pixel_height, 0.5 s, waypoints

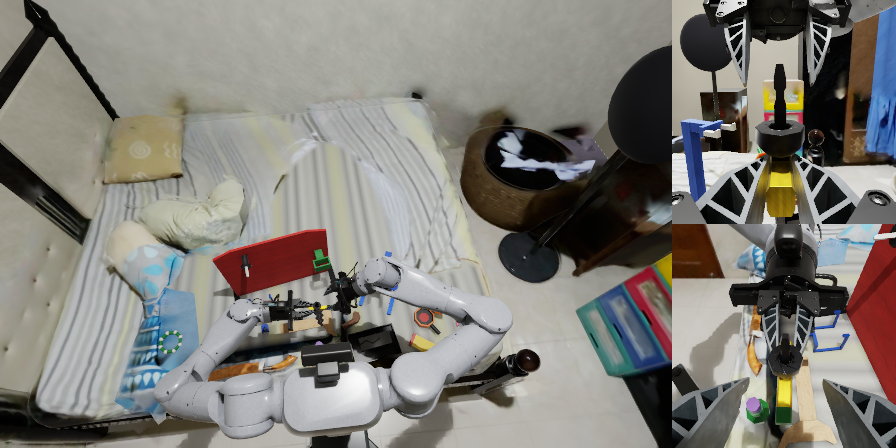R -56 1111 414, -70 71 -6, -9 -1 100, 47. L -99 1170 409, 100 0 9, 9 0 -100, 14. Camera 1524, -2 84 55, 100 2 0

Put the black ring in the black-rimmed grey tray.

R318306380498500499497 L315309354500500500486
